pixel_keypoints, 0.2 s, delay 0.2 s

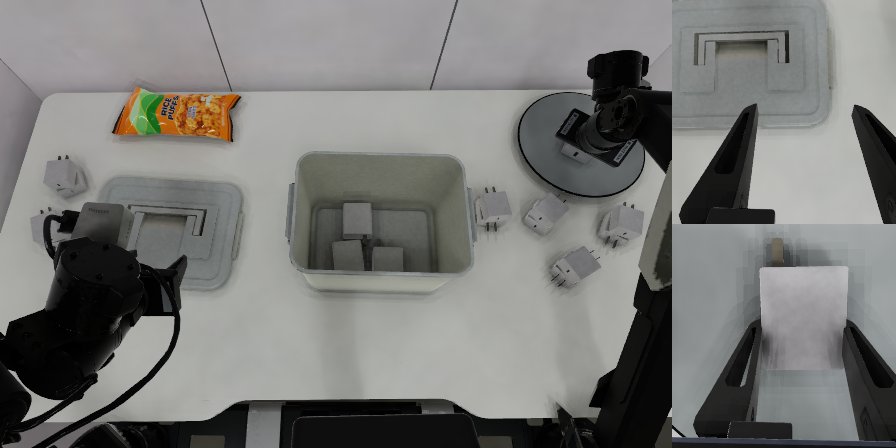R 441 -143 755, 29 -5 95, 81 54 -22, 47. L -221 44 522, 5 -38 92, 100 7 -2, 61. Camera 673, 0 -38 -92

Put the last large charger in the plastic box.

R772362346734350363767371367 L268637500356557500288550500
